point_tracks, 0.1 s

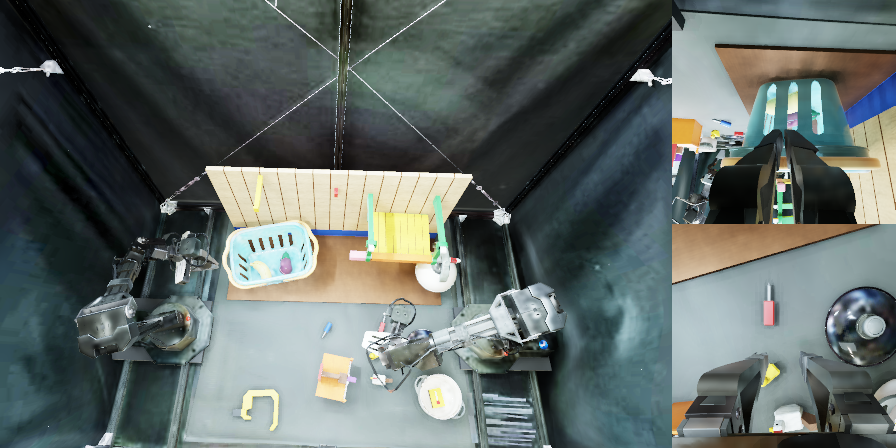R 149 343 1113, 8 12 99, 96 27 -11, 30. L -368 125 1171, 74 28 61, -3 -90 44, 0. Camera 1228, 2 -44 -90
0: (390.3, 351.5, 0.994)
1: (379.4, 340.4, 1.115)
2: (396.0, 345.7, 1.110)
10: (175.5, 256.1, 1.097)
11: (215.2, 262.0, 1.175)
12: (214.5, 268.2, 1.166)

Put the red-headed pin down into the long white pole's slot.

0: (390.2, 350.9, 0.996)
1: (379.4, 339.9, 1.117)
2: (395.9, 345.1, 1.112)
10: (175.5, 256.1, 1.097)
11: (215.2, 261.9, 1.175)
12: (214.5, 268.2, 1.166)
